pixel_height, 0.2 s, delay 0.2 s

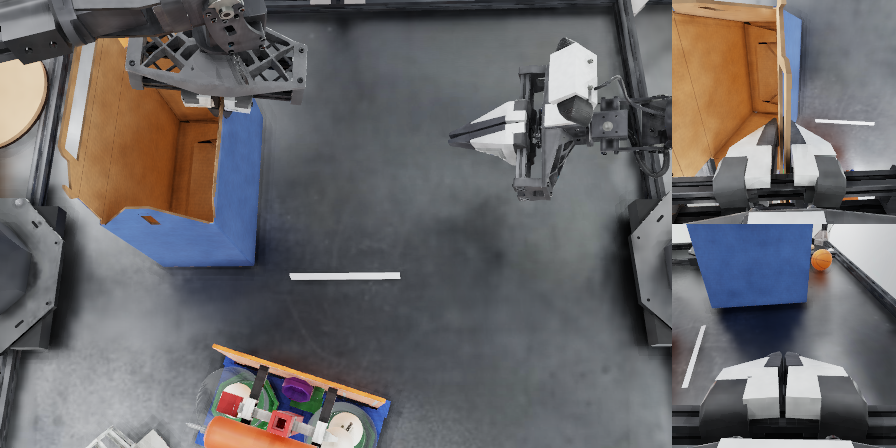R 132 661 317, -91 40 12, 14 0 99, 0. L -129 547 300, -19 98 7, 98 19 -2, 2. Camera 781, -2 95 30, 100 2 0

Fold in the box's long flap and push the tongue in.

R459138120500500500500 L229108229501500500498
